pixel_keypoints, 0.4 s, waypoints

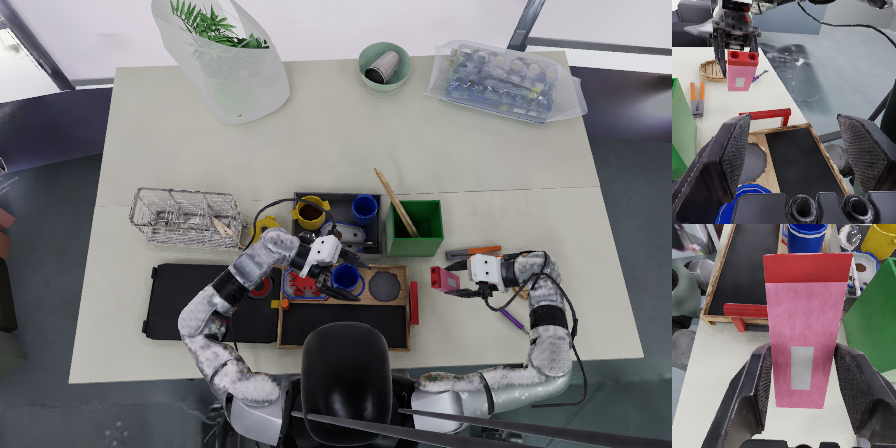R 226 114 1014, -83 16 54, 1 -95 30, 40. L 43 108 948, 91 40 11, -30 82 -48, 61. Camera 1103, 0 -37 -93

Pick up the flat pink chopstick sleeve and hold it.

R661588497594588457596573445 L450550516505598471516541461
